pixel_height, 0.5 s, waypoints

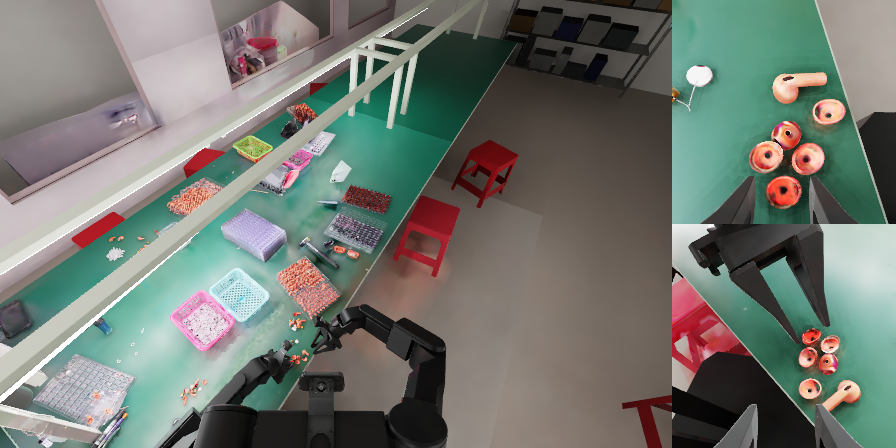R -63 1143 400, -75 47 -46, -30 37 88, 28. L -156 1193 368, 52 76 40, 69 -9 -71, 27. Camera 1215, 1 75 66, 100 -1 0

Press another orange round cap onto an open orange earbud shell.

R315348071499500500500 L291362015500501500501
